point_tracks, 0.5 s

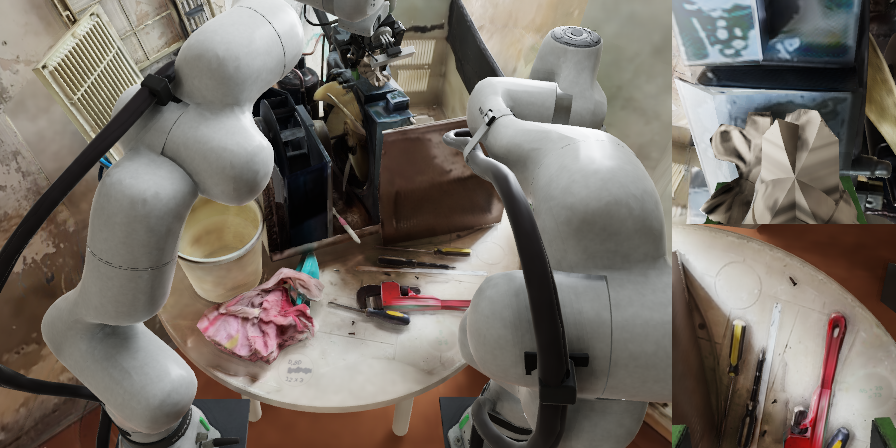R 346 -59 1069, 4 59 81, 16 80 -59, 91. L 69 -324 1197, 3 47 88, -92 36 -16, 57. Camera 1083, 0 -64 -77
0: (537.2, 147.5, 0.972)
1: (511.6, 170.2, 1.101)
2: (532.3, 215.5, 1.037)
10: (370.6, 24.4, 1.091)
11: (352.2, 74.8, 1.191)
12: (385.7, 63.4, 1.203)

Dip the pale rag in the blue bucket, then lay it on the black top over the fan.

0: (537.3, 147.4, 0.972)
1: (511.7, 170.2, 1.101)
2: (532.4, 215.5, 1.036)
10: (371.5, 25.5, 1.094)
11: (359.6, 73.1, 1.197)
12: (379.6, 66.1, 1.204)
